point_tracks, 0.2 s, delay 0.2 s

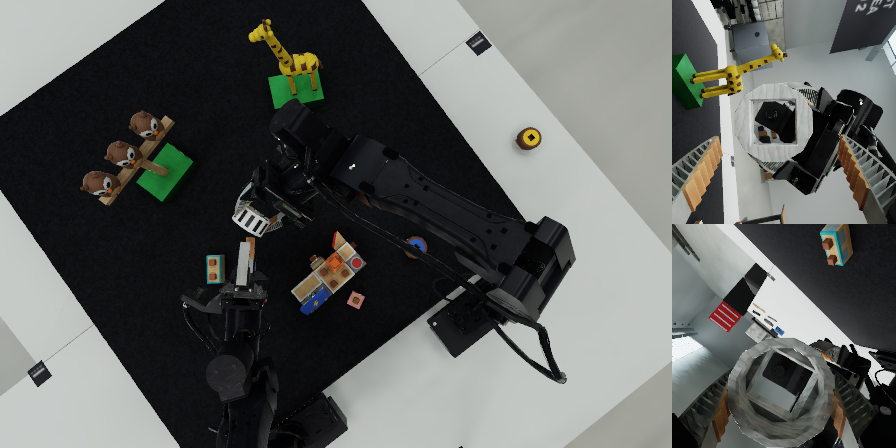R -136 -10 590, -77 51 39, 63 48 61, 57. L -147 42 591, 8 -100 -5, 14 6 -99, 76. Camera 833, 0 -6 -100
0: (307.5, 177.6, 0.543)
1: (236.6, 206.3, 0.566)
2: (272.1, 228.6, 0.613)
10: (243.8, 318.9, 0.597)
11: (245.5, 252.9, 0.544)
12: (251.7, 245.4, 0.639)

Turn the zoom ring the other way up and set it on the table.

0: (307.5, 177.6, 0.543)
1: (242.0, 209.7, 0.573)
2: (267.4, 225.6, 0.607)
10: (243.4, 304.4, 0.593)
11: (248.4, 235.2, 0.545)
12: (252.5, 232.3, 0.640)
